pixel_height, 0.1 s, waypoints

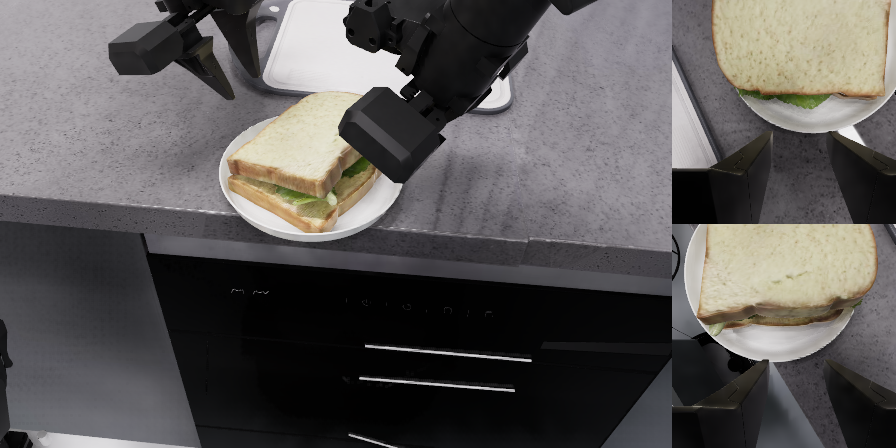R 70 329 417, -27 93 25, 60 -4 80, 35. L -85 337 519, 39 91 -12, -55 13 -82, 35. Camera 420, 2 72 69, 100 -3 0

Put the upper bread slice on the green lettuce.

R434122121499499500499 L217042114508503498499
